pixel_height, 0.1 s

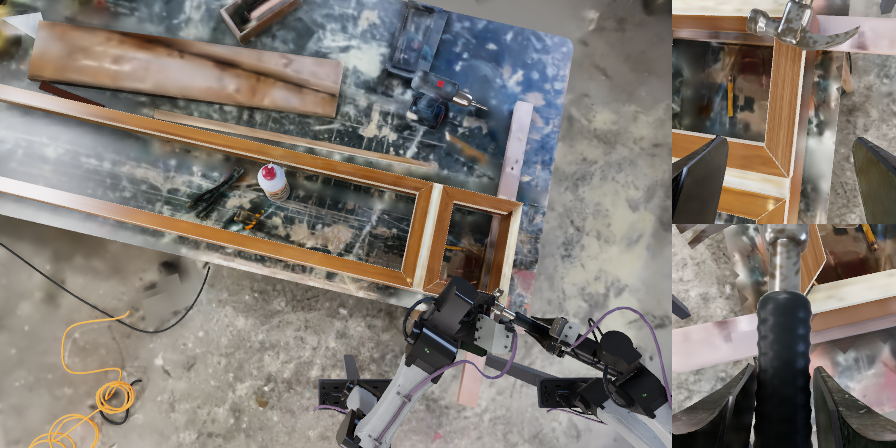R 488 1119 -59, -75 50 44, 47 -7 88, 33. L 295 996 -23, 74 67 6, -13 23 -96, 73. Camera 1313, 0 99 17, 100 0 0

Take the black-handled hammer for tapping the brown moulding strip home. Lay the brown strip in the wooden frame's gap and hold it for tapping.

R539310202502532504467 L469312328503500497501
